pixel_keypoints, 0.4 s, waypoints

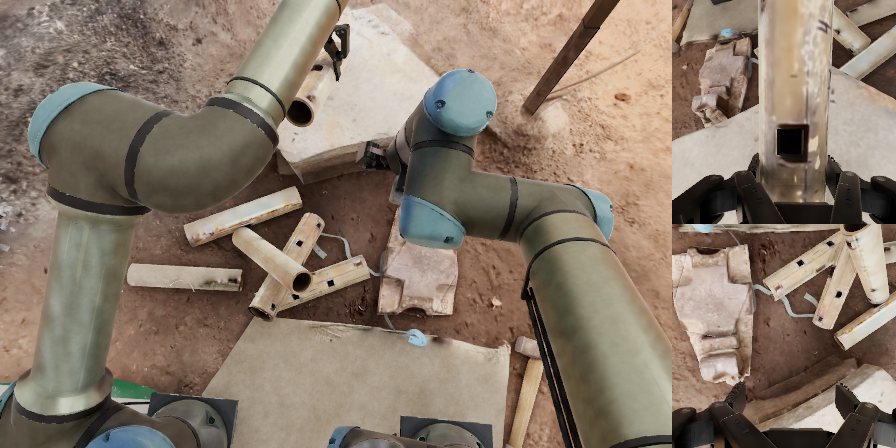R 101 -89 748, -13 15 98, -96 -25 -9, 87. L -27 -322 860, 16 69 71, -95 -8 30, 61. Camera 796, -2 -33 -94

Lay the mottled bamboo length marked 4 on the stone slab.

R607407460623459450560451471 L531169509523245523541242547
